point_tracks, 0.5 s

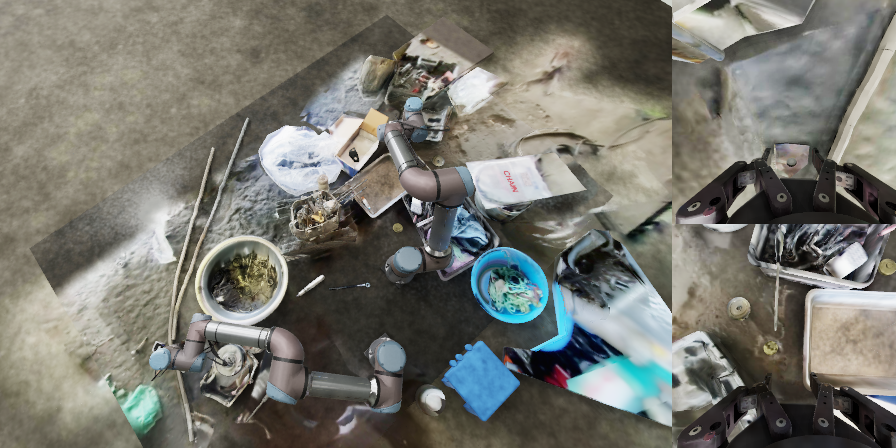R 359 -423 1798, 3 37 93, -75 63 -23, 62. L -699 578 1569, -12 22 97, -73 64 -23, 67. Camera 1683, 0 -34 -94
0: (407.2, 130.6, 1.687)
1: (408.8, 140.3, 1.808)
2: (398.0, 149.1, 1.789)
10: (177.0, 352.3, 1.452)
11: (178.0, 355.2, 1.558)
12: (193.4, 341.6, 1.579)

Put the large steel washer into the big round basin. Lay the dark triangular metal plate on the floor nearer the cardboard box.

0: (417.1, 137.1, 1.752)
1: (418.3, 146.2, 1.872)
2: (408.3, 155.2, 1.852)
10: (177.2, 352.4, 1.452)
11: (178.1, 355.3, 1.558)
12: (193.7, 341.6, 1.579)
